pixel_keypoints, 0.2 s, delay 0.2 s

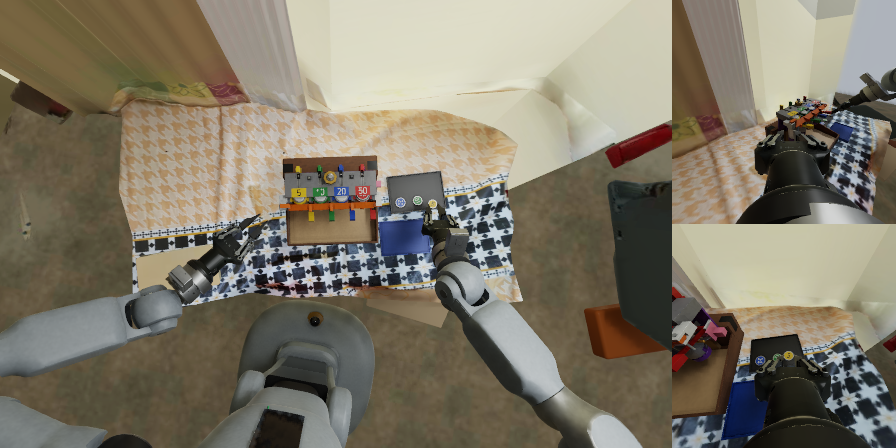R 266 -49 1024, 3 -61 79, 100 4 0, 25. L -181 -10 899, 65 -64 42, 72 69 -7, 23. Camera 1082, 0 -11 -99

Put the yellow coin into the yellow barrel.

R585543386572495398580495398 L387544500431501500420486499
